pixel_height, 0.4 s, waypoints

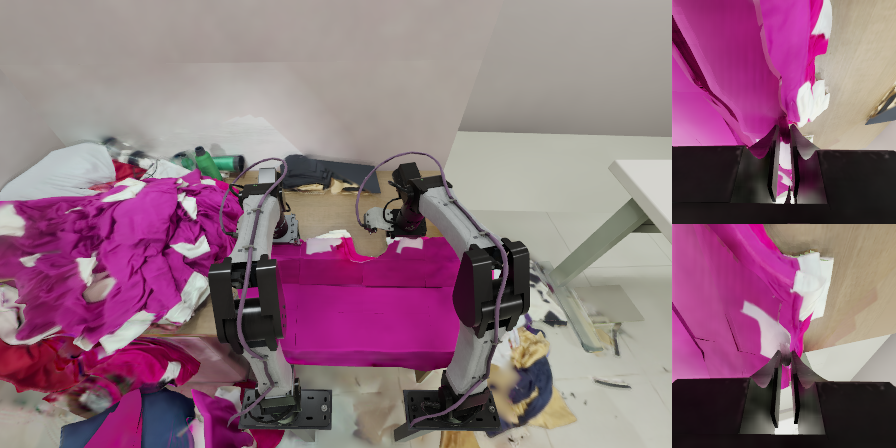R 210 689 514, -4 97 25, 0 -25 97, 9. L -116 678 486, -1 97 24, -1 -24 97, 10. Camera 822, 0 78 63, 100 1 0

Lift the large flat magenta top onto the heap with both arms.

R414227164512497497491 L295229167515499500490
